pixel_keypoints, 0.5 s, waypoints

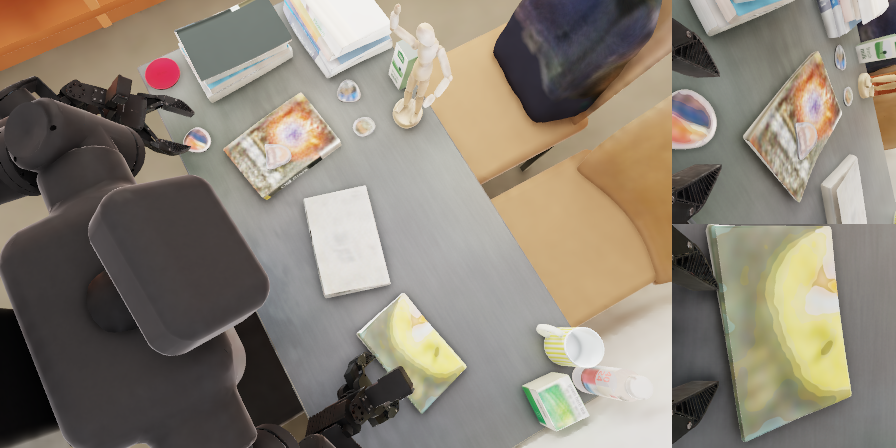R 102 331 995, 40 -2 92, 51 84 -20, 85. L -334 -213 1085, 82 16 55, -3 97 -24, 82. Camera 1057, 0 -23 -97

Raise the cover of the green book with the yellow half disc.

R533761473539694476567767474 L303341500355396499359331501
